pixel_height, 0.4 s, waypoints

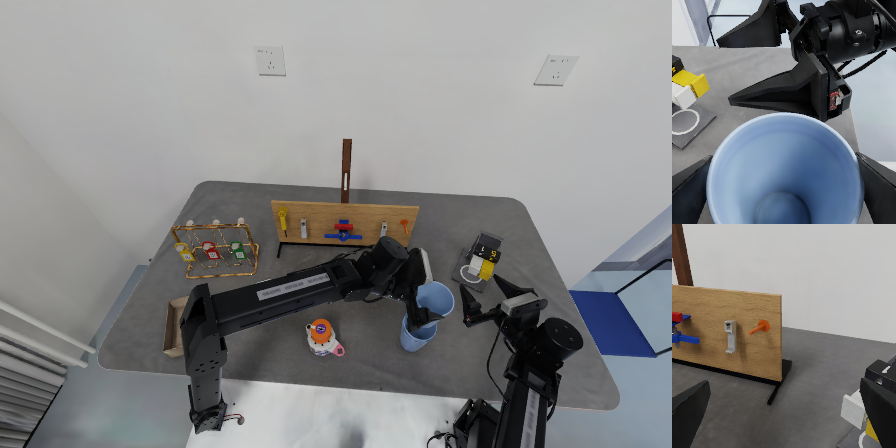R 349 609 354, -28 10 95, 96 0 28, 90. L 223 587 306, 87 49 0, 0 1 -100, 84. Camera 845, 1 75 67, 100 -1 0

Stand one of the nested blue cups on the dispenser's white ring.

R480284237500500500499 L421266272499480502489
